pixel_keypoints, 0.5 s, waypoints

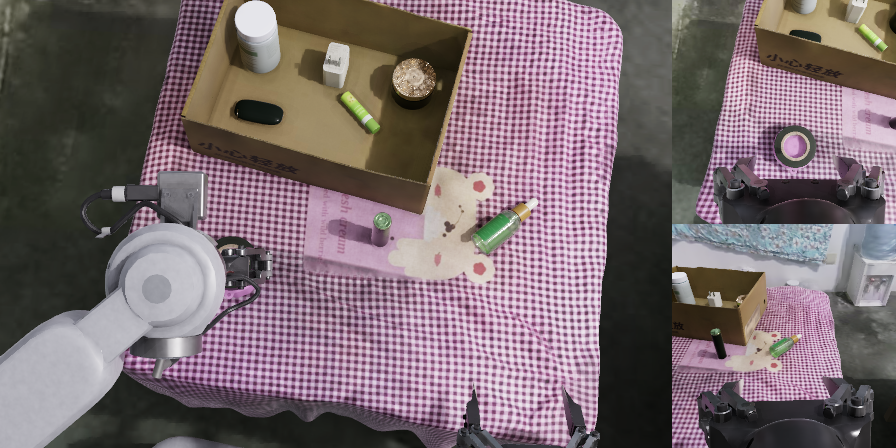R 184 168 1012, 1 -62 79, 100 2 0, 88. L -130 41 1095, 3 -2 100, 100 0 -3, 84. Camera 1172, 0 -30 -95

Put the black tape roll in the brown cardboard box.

L385549577438556570354563566
